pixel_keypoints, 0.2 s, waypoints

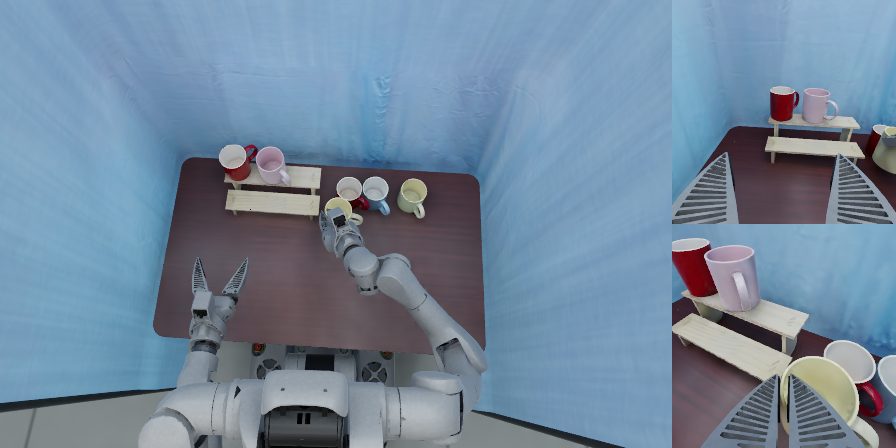R -28 -29 1353, -30 -43 85, 91 -39 13, 9. L -303 102 1214, 1 -76 64, 100 0 -2, 119. Camera 1412, 1 -31 -95

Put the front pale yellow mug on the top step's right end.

R503505465485481467491476466
